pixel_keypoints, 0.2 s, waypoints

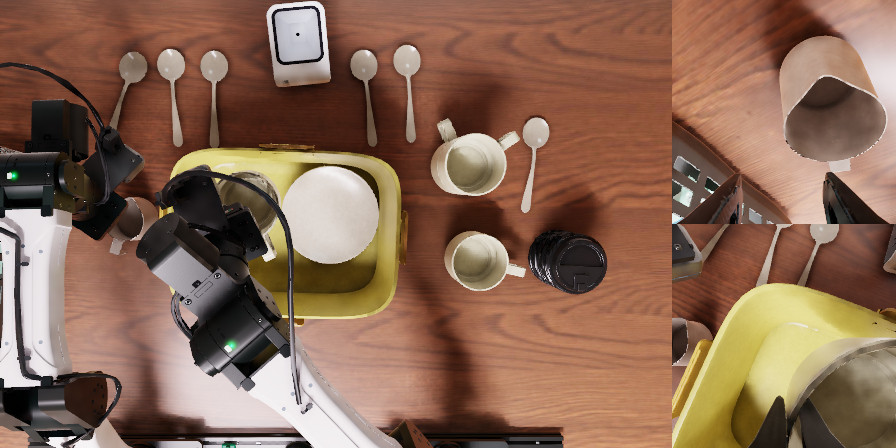R -158 -15 785, -25 -50 83, 92 -39 4, 8. L -350 -22 892, -15 12 98, 81 59 5, 38. Camera 1018, 1 7 -100

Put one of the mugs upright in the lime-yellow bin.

R369553549359475539373469538 L241456500278494500248462500
